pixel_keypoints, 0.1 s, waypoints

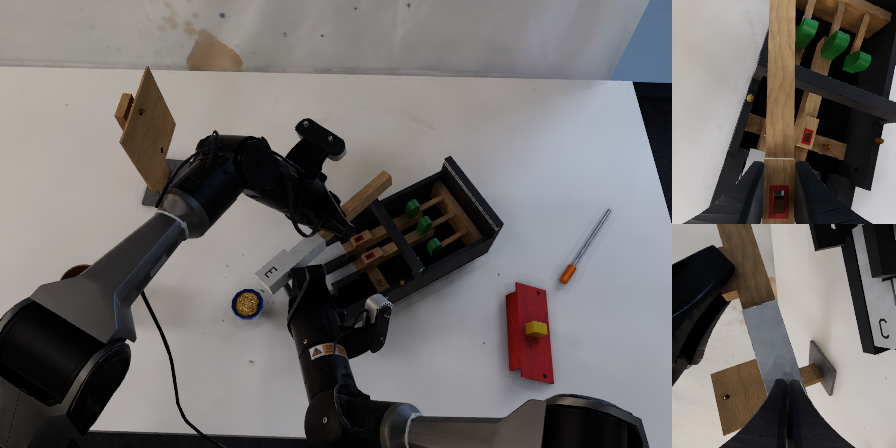R -46 73 755, -23 -64 73, -8 76 64, 0. L -6 -15 785, 46 25 85, 68 52 -52, 16. Camera 875, 0 -46 -89

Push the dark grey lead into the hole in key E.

R482681507464569507463584507 L451446500500490505491479495
